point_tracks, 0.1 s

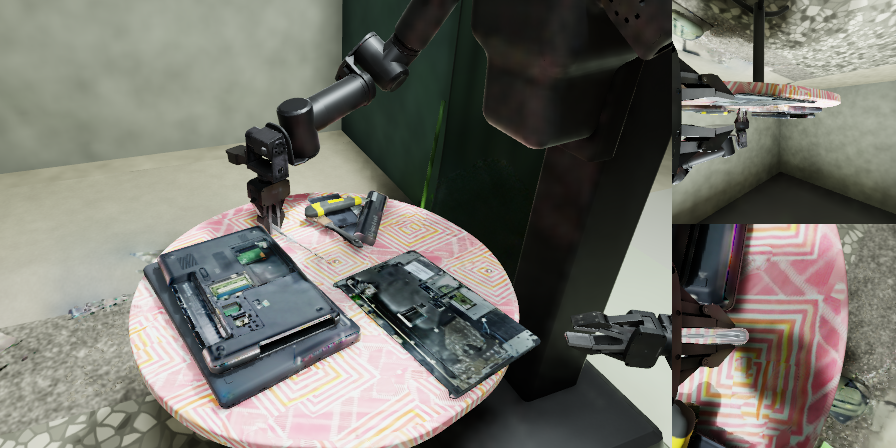R -150 4 1151, 0 84 54, 72 -38 59, 17. L 409 182 837, -98 -10 16, 0 -84 -54, 31. Camera 636, 0 -84 -54
0: (268.0, 179.7, 1.086)
1: (265.2, 228.7, 1.140)
2: (278.0, 222.7, 1.162)
10: (654.6, 341.0, 0.818)
11: (581.7, 320.4, 0.824)
12: (573.9, 342.3, 0.851)

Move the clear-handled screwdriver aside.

0: (268.0, 179.7, 1.086)
1: (267.5, 227.6, 1.144)
2: (275.7, 223.7, 1.158)
10: (654.7, 341.1, 0.818)
11: (581.6, 320.7, 0.824)
12: (574.0, 342.2, 0.851)
